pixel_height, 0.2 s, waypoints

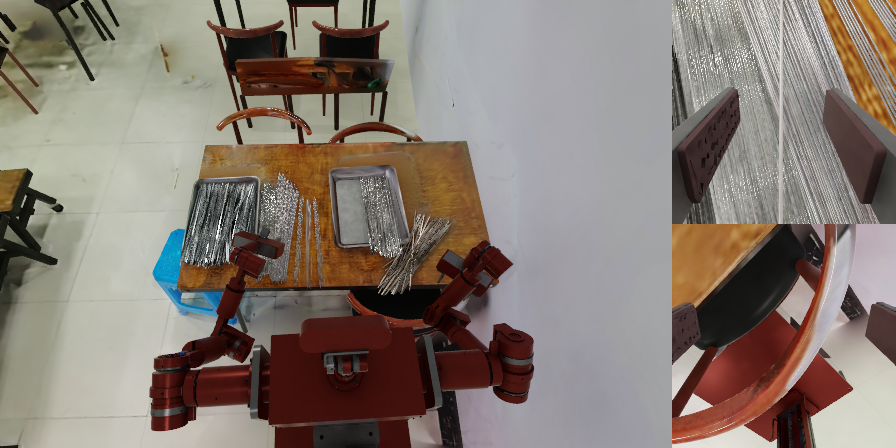R 404 1220 447, 0 100 -3, 77 -2 -64, 94. L -243 1233 655, 20 77 61, 95 1 -31, 46. Camera 1287, 0 87 50, 100 0 0

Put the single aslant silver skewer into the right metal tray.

R453289067500500500499 L273237053501500499472
